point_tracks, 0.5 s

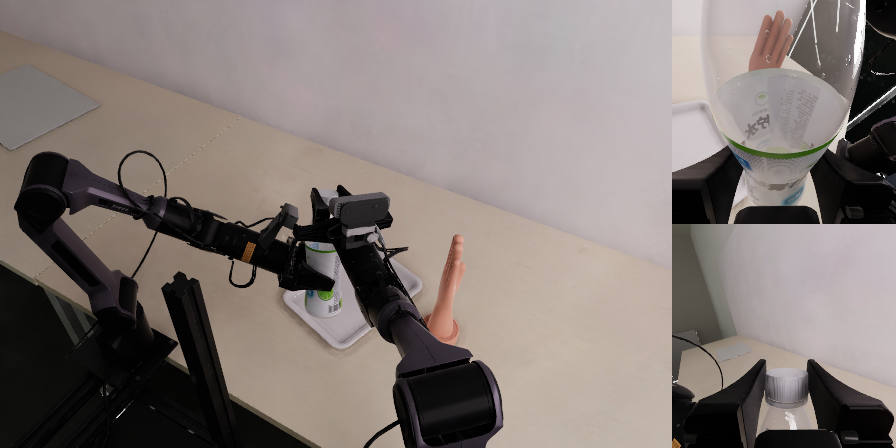R -12 -47 948, -36 -71 61, 91 -13 39, 39. L -18 89 1014, 92 36 17, 2 38 -92, 59. Camera 970, -1 -72 -69
0: (356.4, 248.7, 0.875)
1: (312.0, 197.4, 0.936)
2: (344.9, 193.5, 0.959)
10: (262.2, 250.6, 0.994)
11: (326.1, 285.5, 0.978)
12: (326.0, 264.6, 1.051)

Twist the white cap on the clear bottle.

0: (376.6, 243.7, 0.895)
1: (316.4, 199.3, 0.930)
2: (341.7, 192.2, 0.968)
10: (270.9, 240.3, 1.034)
11: (316.3, 285.3, 0.977)
12: (334.8, 268.1, 1.041)
